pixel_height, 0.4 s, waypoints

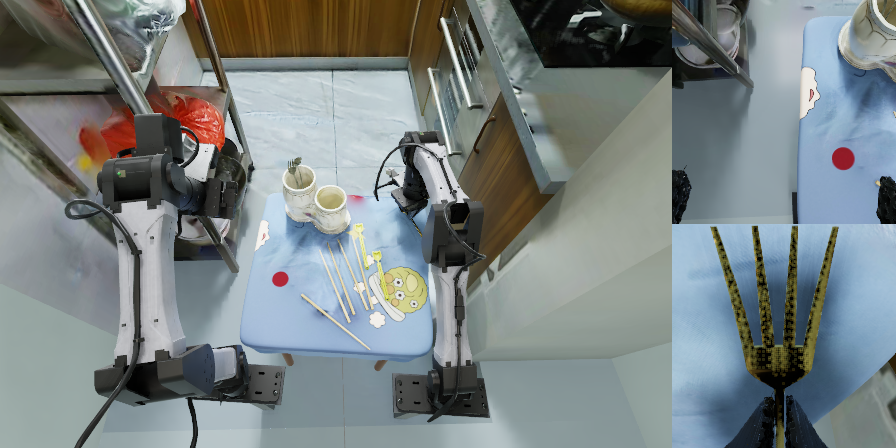R 228 825 541, 8 99 -14, 91 -2 42, 9. L -233 565 395, 3 87 48, 100 1 -7, 94. Camera 869, 2 85 52, 100 -2 0

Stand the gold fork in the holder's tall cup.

R395188154531496520494 L209202304
